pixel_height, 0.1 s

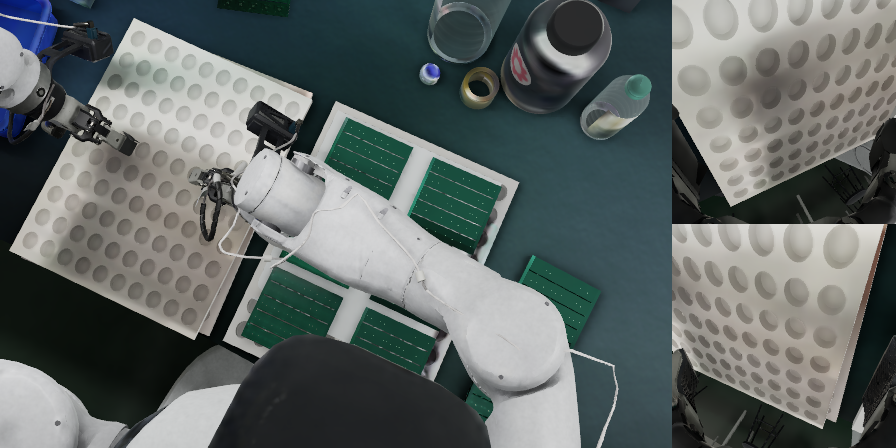R -152 1178 224, -38 91 19, 82 42 -39, 119. L -337 1175 310, 40 90 -18, 81 -44 -39, 120. Camera 1255, 0 99 15, 100 0 0

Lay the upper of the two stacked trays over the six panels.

R225196078500500500501 L098137080500500500501
